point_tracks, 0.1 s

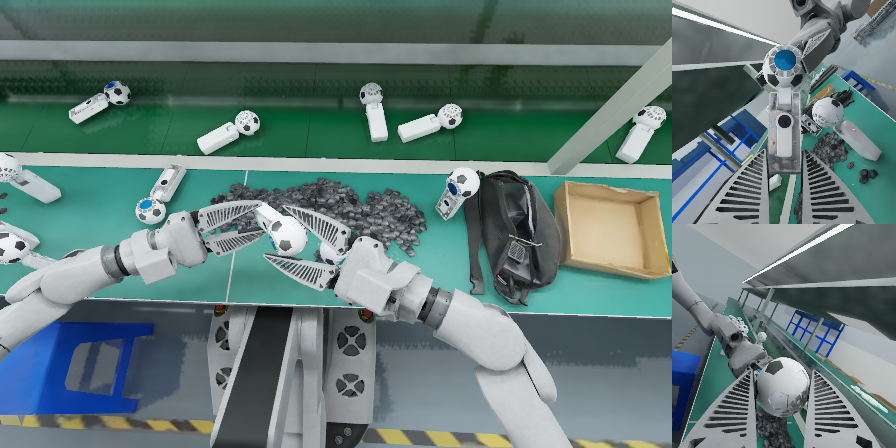R -85 16 542, -88 -40 26, 38 -92 -11, 73. L -147 -12 642, 94 -31 14, 23 88 42, 43. Camera 766, -3 -39 -92
0: (349.5, 266.5, 0.510)
1: (272.3, 260.5, 0.547)
2: (293.7, 207.3, 0.537)
10: (195.5, 237.9, 0.625)
11: (263.8, 232.3, 0.655)
12: (253.1, 202.8, 0.629)

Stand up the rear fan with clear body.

0: (350.1, 265.7, 0.509)
1: (277.5, 247.8, 0.543)
2: (289.5, 218.2, 0.538)
10: (198.6, 233.2, 0.631)
11: (262.8, 219.4, 0.646)
12: (259.4, 210.0, 0.637)
